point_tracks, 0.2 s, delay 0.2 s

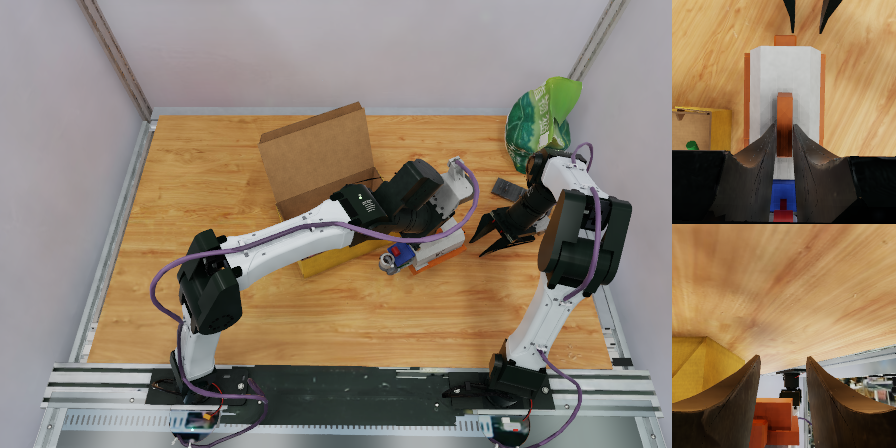R 325 49 998, -37 61 71, 40 79 -47, 38. L 184 14 870, 68 4 73, 44 77 -46, 12. Camera 956, -1 -50 -87
0: (515.7, 212.6, 0.913)
1: (473.7, 235.4, 1.011)
2: (488.0, 256.5, 0.984)
10: (394.1, 229.1, 0.782)
11: (434.5, 237.7, 0.862)
12: (425.8, 225.1, 0.877)

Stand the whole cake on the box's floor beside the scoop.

0: (515.7, 212.6, 0.913)
1: (473.8, 235.6, 1.011)
2: (487.9, 256.4, 0.984)
10: (360.0, 191.9, 0.760)
11: (403.5, 203.1, 0.842)
12: (398.5, 195.1, 0.851)
